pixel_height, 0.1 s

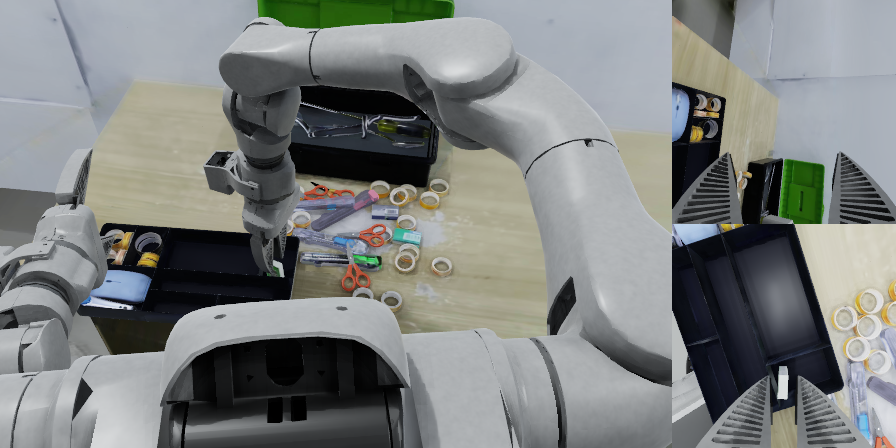R -107 840 648, -3 100 2, 40 0 92, 28. L -326 626 586, -10 36 93, -5 -93 35, 119. Camera 903, 0 76 65, 100 0 0

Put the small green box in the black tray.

R273261058500500500502
